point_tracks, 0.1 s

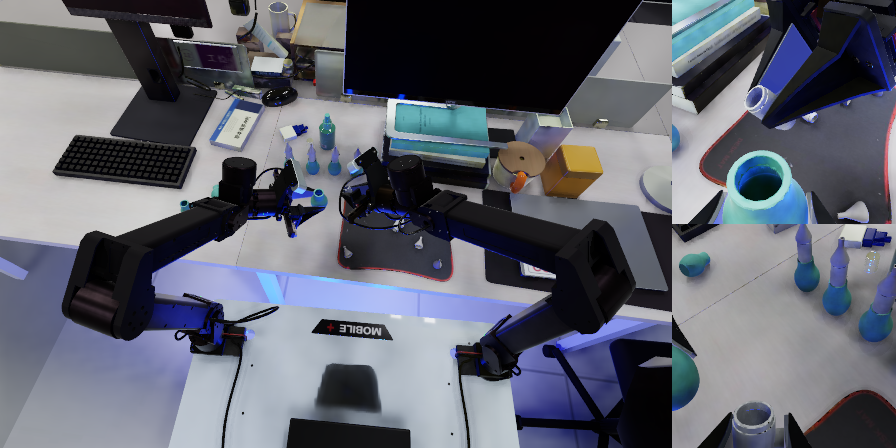R 30 -70 813, -69 -18 70, 66 -55 51, 23. L -41 -50 802, 91 -6 41, 27 84 -48, 38. Camera 819, 1 -49 -87
0: (392.2, 200.1, 0.729)
1: (343.1, 197.8, 0.802)
2: (355.5, 188.1, 0.824)
10: (263.8, 203.0, 0.753)
11: (320.6, 211.9, 0.789)
12: (314.3, 190.9, 0.816)

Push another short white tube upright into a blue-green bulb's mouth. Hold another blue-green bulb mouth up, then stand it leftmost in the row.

0: (394.5, 197.4, 0.719)
1: (342.8, 190.7, 0.781)
2: (347.6, 184.9, 0.791)
10: (264.4, 201.9, 0.749)
11: (319.4, 204.7, 0.793)
12: (317.4, 197.3, 0.803)
